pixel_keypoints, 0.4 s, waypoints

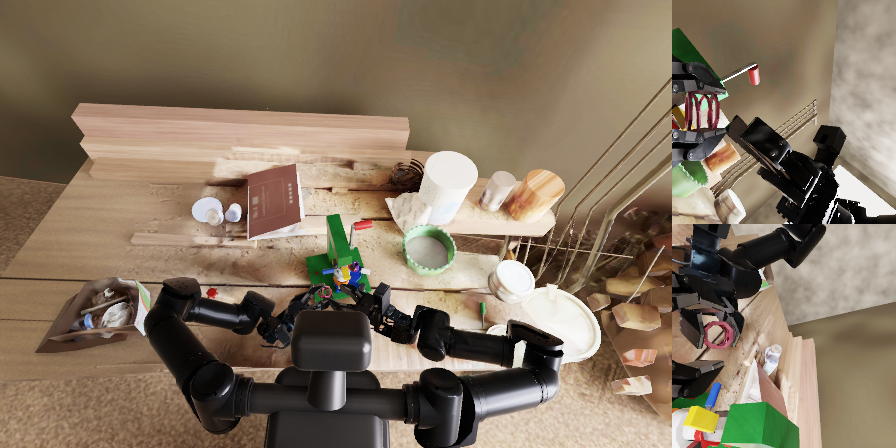R 5 216 1082, -83 -35 44, 56 -55 62, 52. L -32 211 1108, 79 -60 -10, 61 78 14, 36. Camera 1276, 2 -56 -83

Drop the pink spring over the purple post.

R526627513487610515498590510 L460634500494608499486593500
